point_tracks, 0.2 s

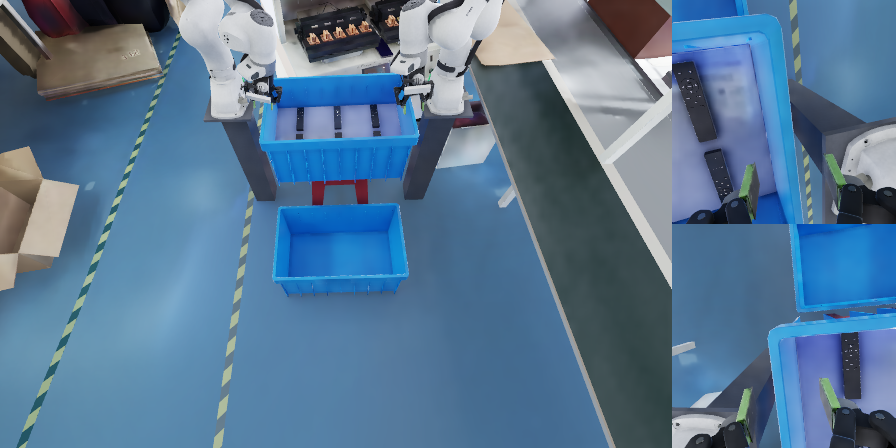R 293 -432 1166, 19 64 75, -98 13 13, 61. L -288 -468 1224, -19 44 88, -98 -7 -18, 61. Camera 1660, -2 -49 -87
0: (413.6, 78.5, 1.076)
1: (424.5, 107.9, 1.161)
2: (402.7, 111.8, 1.172)
10: (263.1, 80.5, 1.119)
11: (253.0, 104.8, 1.217)
12: (274.0, 107.5, 1.232)

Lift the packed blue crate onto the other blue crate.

0: (412.9, 78.2, 1.093)
1: (423.8, 104.9, 1.185)
2: (402.3, 109.1, 1.197)
10: (264.0, 80.1, 1.135)
11: (253.8, 102.6, 1.235)
12: (274.3, 105.7, 1.251)
